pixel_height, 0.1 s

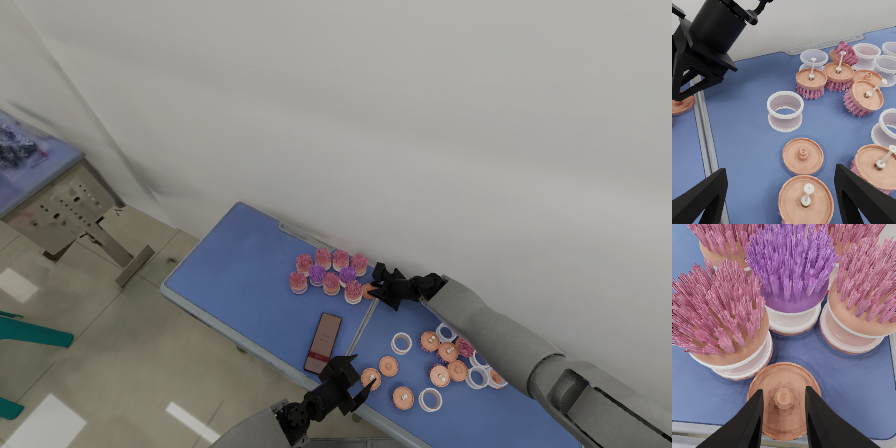R 114 942 394, -69 66 30, 40 1 91, 26. L 67 861 153, 74 40 55, 60 0 -80, 66. Base. Camera 972, 0 83 56, 100 0 0

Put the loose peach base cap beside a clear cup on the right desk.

R373289029500500500501 L362369110500497500501 B500500500
